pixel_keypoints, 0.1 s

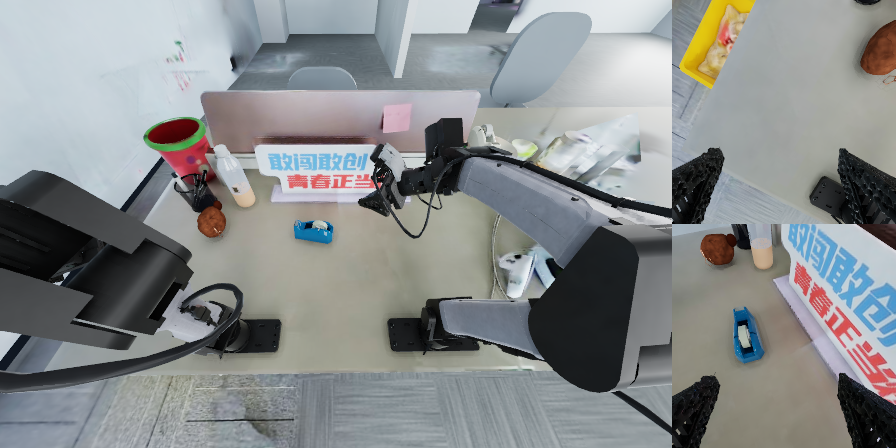R 85 -85 526, -74 5 68, 43 -74 51, 92. L -478 78 396, -16 32 93, 87 -39 29, 92. Camera 558, 0 -59 -81

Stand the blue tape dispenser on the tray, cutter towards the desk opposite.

R560449564510492533522444547 L168543500288541502213582497
